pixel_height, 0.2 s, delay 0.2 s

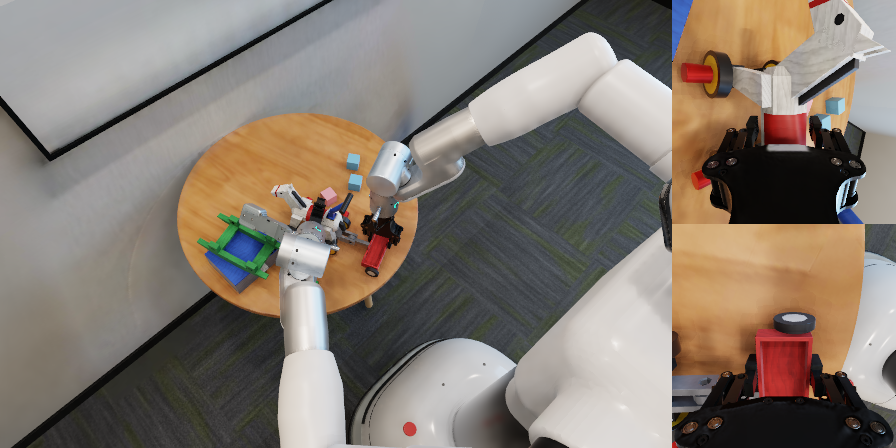R 106 892 480, 5 100 -1, 92 -5 -39, 39. L -40 853 516, 3 68 73, 29 -71 65, 51. Camera 932, 0 86 50, 100 0 0

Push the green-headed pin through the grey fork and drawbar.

R381239040500500500461 L315222106500501502476
